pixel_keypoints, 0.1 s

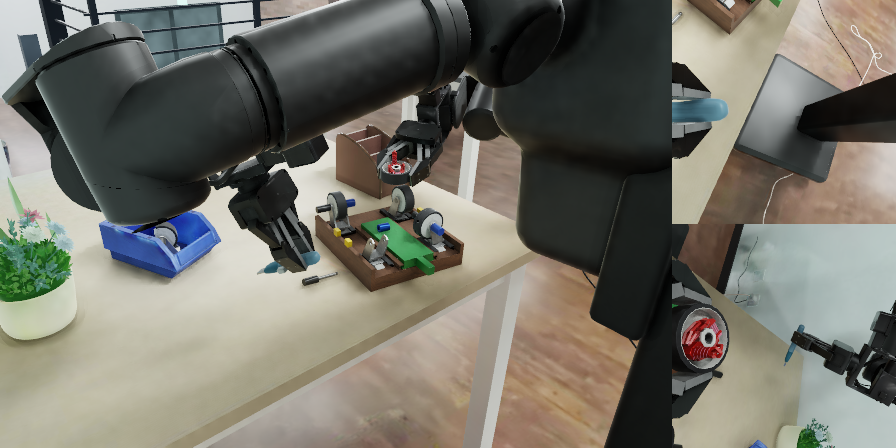R 109 -89 986, -49 69 -53, -85 -25 47, 56. L -51 46 772, 46 81 35, -41 55 -73, 20. Camera 551, 0 -88 -47

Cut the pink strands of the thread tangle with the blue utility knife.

R587366500569428510552422490 L414410506465516510471503491
